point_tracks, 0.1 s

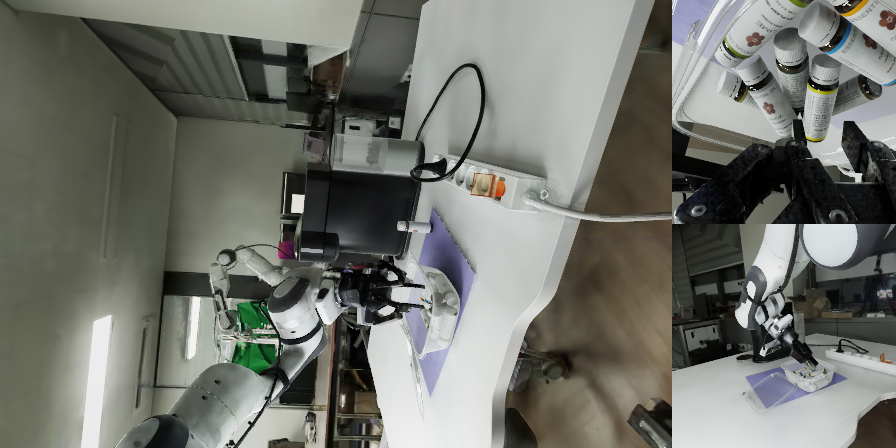R 159 142 732, 79 -2 -61, 13 -97 20, 34. Camera 310, -99 -7 -10
0: (365.6, 290.8, 0.805)
1: (415.9, 310.3, 0.726)
2: (418.3, 282.4, 0.737)

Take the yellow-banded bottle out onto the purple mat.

0: (374.0, 291.0, 0.799)
1: (425.8, 310.2, 0.721)
2: (427.8, 282.4, 0.732)
